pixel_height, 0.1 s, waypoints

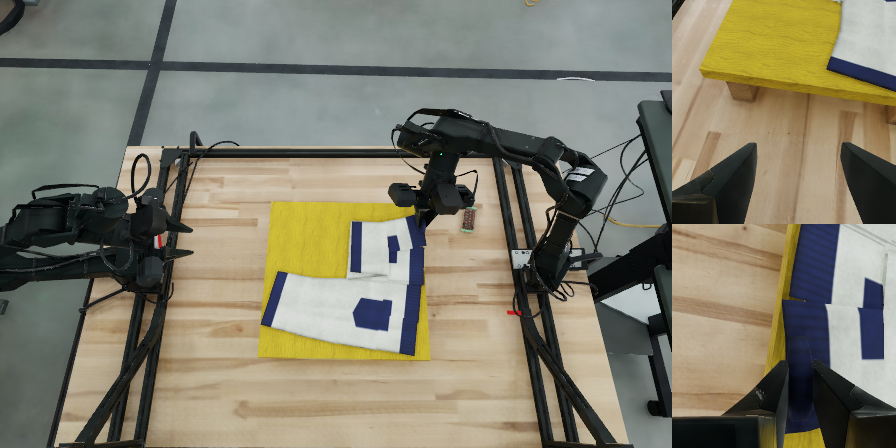R 192 892 408, -17 84 -52, -95 -28 -14, 12. L -305 812 329, 74 66 12, 16 0 -99, 44. Camera 1041, 0 91 41, 100 0 0

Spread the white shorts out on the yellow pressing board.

R422223144501504495488 L187241230500500499499
